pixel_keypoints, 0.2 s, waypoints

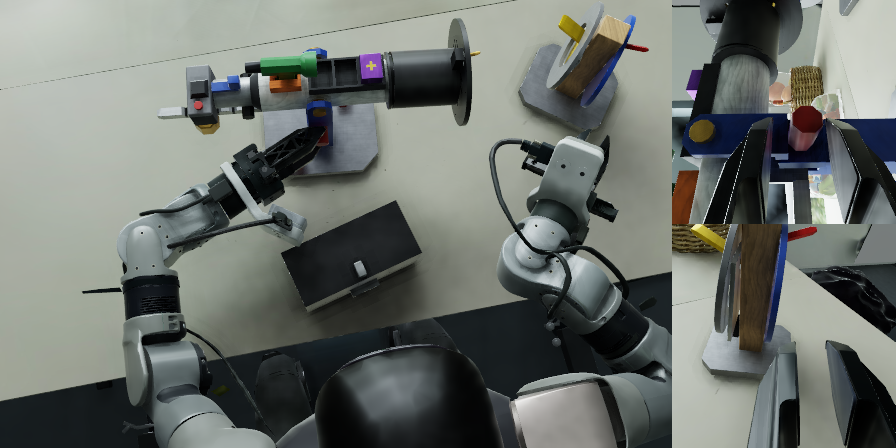R 288 -94 838, 51 -76 39, 85 41 -31, 15. L -20 -95 851, 83 -55 14, -3 20 98, 28. Camera 933, 0 -20 -98

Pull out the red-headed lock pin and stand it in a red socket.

R712508497742378496768393498 L395461500483387503484365498
